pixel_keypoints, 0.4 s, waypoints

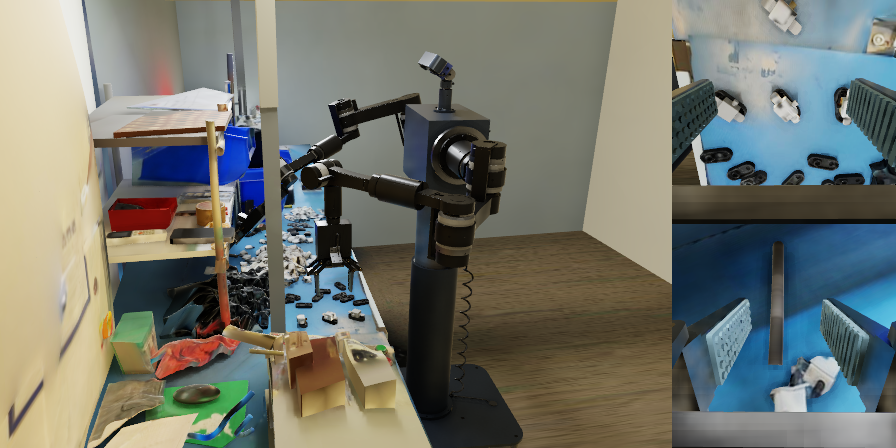R -378 70 2155, -64 62 45, 32 -32 89, 49. L -6 189 1637, 1 94 34, -98 7 -18, 83. Camera 857, 0 -94 -34

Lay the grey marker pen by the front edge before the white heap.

R414499498392535501400526496 L498542500479604500517599501
